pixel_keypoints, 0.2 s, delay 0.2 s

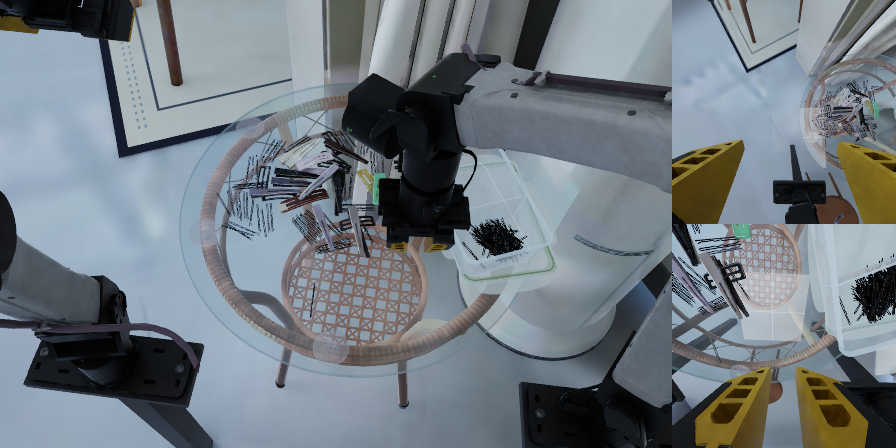R 101 23 695, 2 56 83, 100 4 -5, 22. L -288 -217 601, 8 10 99, 99 12 -9, 94. Camera 695, 0 -55 -84

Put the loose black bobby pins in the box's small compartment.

R523467490503549493539553491 L164125500288212500191198500
